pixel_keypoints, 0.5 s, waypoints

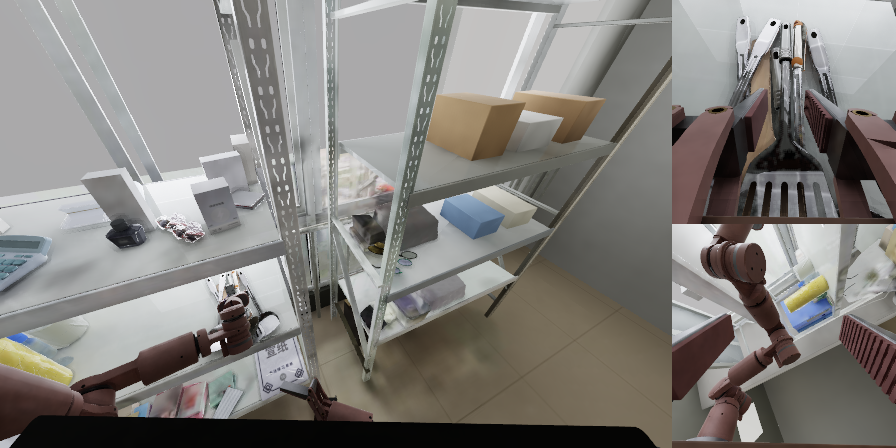R -118 375 471, -96 -15 25, -13 99 10, 81. L -381 278 855, -39 19 90, 85 -31 43, 32. Base. Camera 811, 0 -79 -61

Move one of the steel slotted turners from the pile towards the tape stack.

R498801500 L400621518406611513394618518 B500500500
